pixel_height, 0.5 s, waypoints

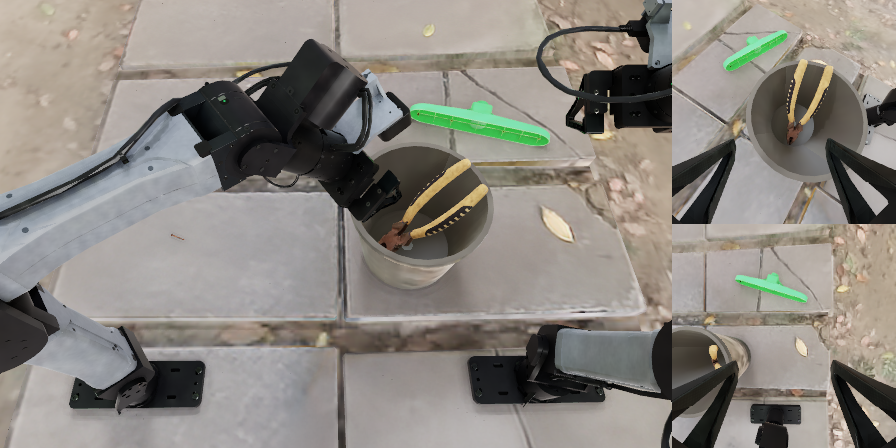R 351 408 367, -2 89 46, 100 1 3, 98. L 52 479 331, 59 75 31, 55 -9 -83, 98. Camera 712, 1 89 46, 100 -1 0

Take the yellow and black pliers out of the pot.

L427191187510523491500
